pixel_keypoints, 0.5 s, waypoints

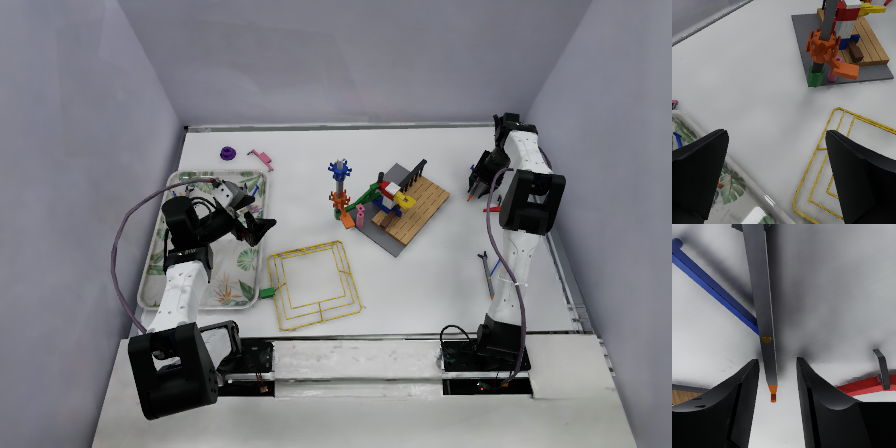R 431 -105 1151, -3 37 93, 84 52 -18, 31. L -181 -34 895, 73 -51 45, 67 64 -38, 82. Camera 959, 0 -50 -87

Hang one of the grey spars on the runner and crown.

R655420499636446497642450502 L381518500439501499412458502
